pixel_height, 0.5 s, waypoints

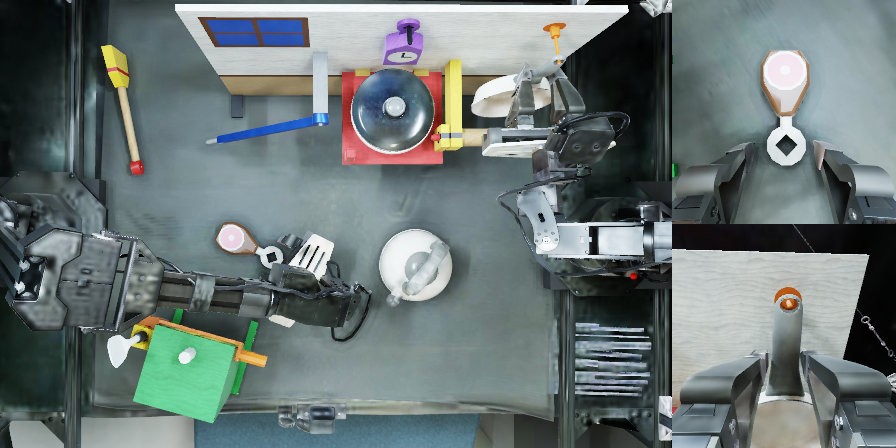R 274 617 210, -1 9 100, 100 -2 1, 25. L -88 853 -44, -44 87 23, 46 0 89, 60. Camera 868, 2 100 2, 100 -2 0

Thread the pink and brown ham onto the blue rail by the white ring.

R538066250499500500475 L273259014500499500462
